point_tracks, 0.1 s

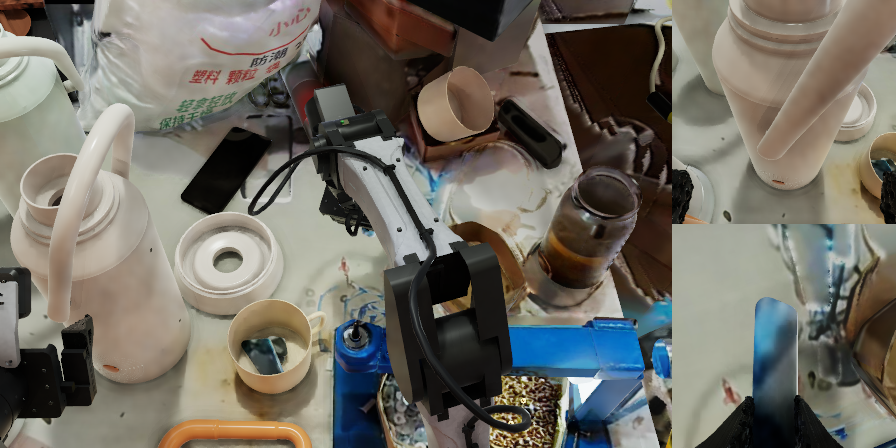R 52 -9 955, 21 29 93, 94 21 -28, 20. L -281 98 638, -2 -39 92, 100 -1 2, 94. Camera 886, 0 -57 -82
0: (357.6, 188.5, 0.843)
1: (359.6, 214.8, 0.961)
2: (387.2, 220.8, 0.949)
10: (-24.3, 412.3, 0.527)
11: (96.7, 328.7, 0.639)
12: (-26.5, 329.9, 0.637)

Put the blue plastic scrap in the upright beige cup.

0: (337.9, 195.4, 0.793)
1: (336.8, 227.0, 0.908)
2: (362.7, 230.2, 0.902)
10: (-24.2, 412.4, 0.527)
11: (96.8, 328.7, 0.639)
12: (-26.4, 329.8, 0.636)
